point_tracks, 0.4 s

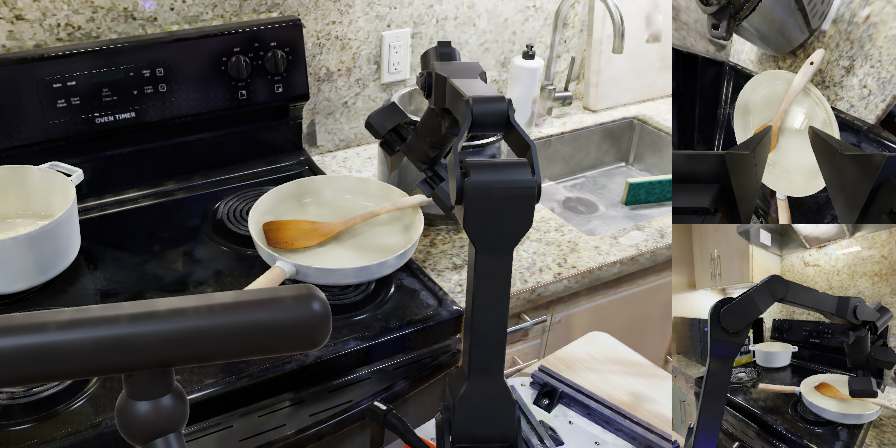R 105 -67 1138, -26 45 85, 65 73 -20, 40. Camera 741, 0 -85 -53
0: (431.8, 138.2, 1.035)
1: (390.5, 167.1, 1.144)
2: (416.4, 195.1, 1.132)

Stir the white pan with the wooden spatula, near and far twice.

0: (436.0, 146.3, 1.090)
1: (399.4, 176.8, 1.199)
2: (412.3, 207.8, 1.171)
